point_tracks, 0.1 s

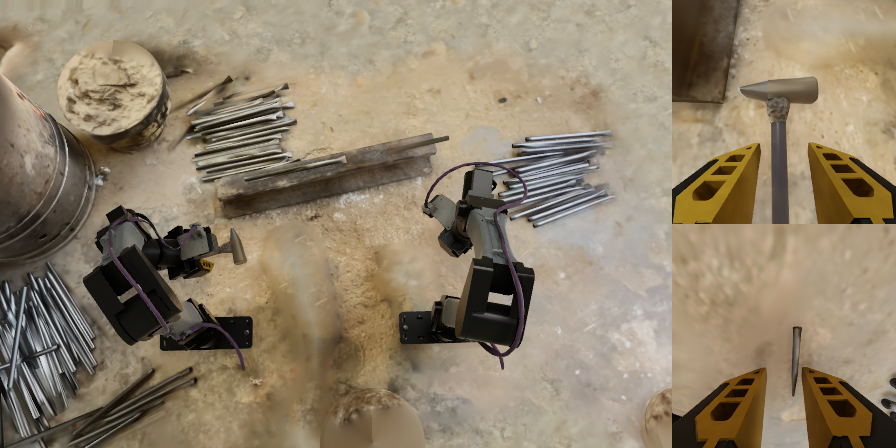R 274 35 1264, 0 23 97, 71 -69 16, 31. L -289 67 1243, 62 7 78, 25 93 -28, 43. Camera 1248, 0 -25 -97
0: (468.5, 227.1, 1.147)
1: (449.0, 247.0, 1.260)
2: (464.0, 231.5, 1.268)
10: (160.3, 252.4, 1.149)
11: (209.4, 267.2, 1.234)
12: (204.1, 240.7, 1.251)

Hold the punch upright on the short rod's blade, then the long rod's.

0: (469.1, 220.8, 1.154)
1: (449.8, 242.2, 1.266)
2: (464.5, 227.1, 1.275)
10: (162.1, 253.9, 1.163)
11: (209.9, 267.1, 1.251)
12: (203.9, 240.4, 1.267)
